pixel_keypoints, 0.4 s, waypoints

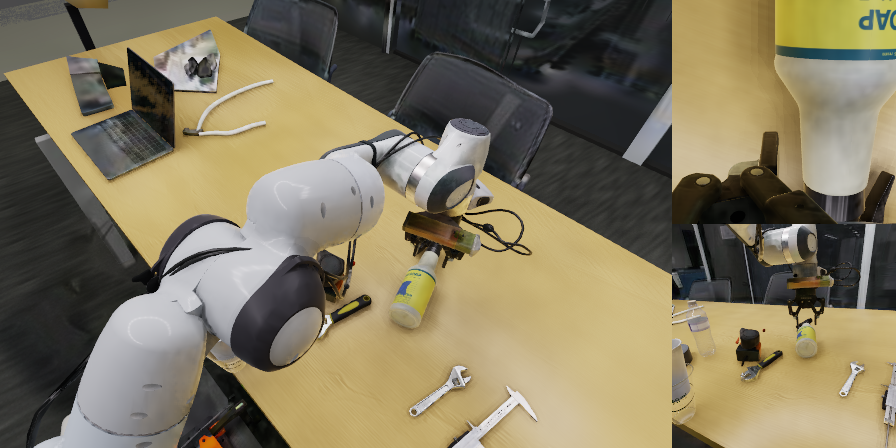R 217 79 928, -4 73 69, -89 -34 31, 62. Camera 805, 0 -67 -75

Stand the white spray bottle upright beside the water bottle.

R601503518607568517574548516
